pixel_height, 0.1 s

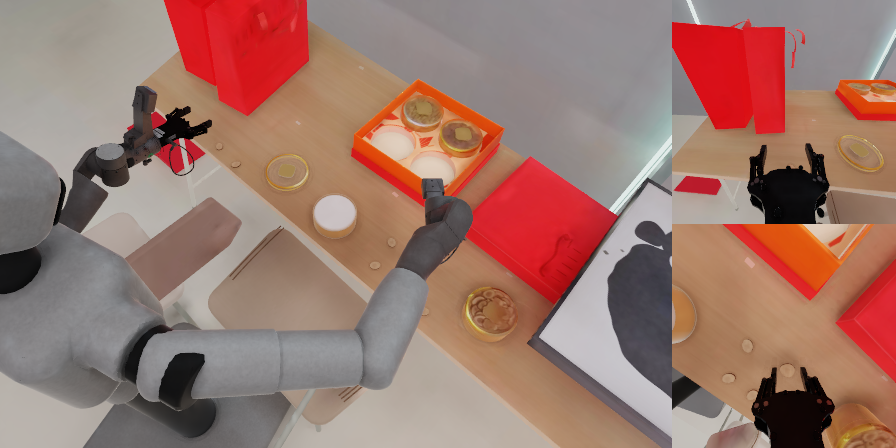R 210 1068 551, 2 98 21, 100 -1 -6, 43. L -364 962 900, 59 25 77, 80 -1 -61, 70. Camera 1096, 0 86 51, 100 0 0

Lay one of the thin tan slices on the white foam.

R424258020500500500499
